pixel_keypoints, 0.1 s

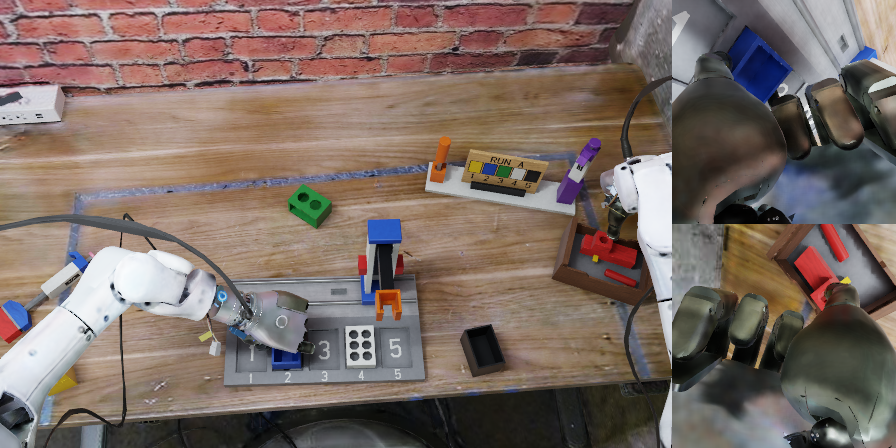R 495 0 1151, 21 68 70, -33 72 -61, 42, tips -3 -135 247, -1 -186 249, 12 -136 156, 36 -137 149, 50 -146 133. L -90 208 1146, 0 26 97, 100 -4 1, 48, tips -44 143 231, -44 204 228, -16 150 130, 6 152 125, 21 164 111. Camera 1134, 0 -50 -87

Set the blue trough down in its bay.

R785426500780481501777522499t500500500i500500500 L443669503464678502434679502i500500500l500500500
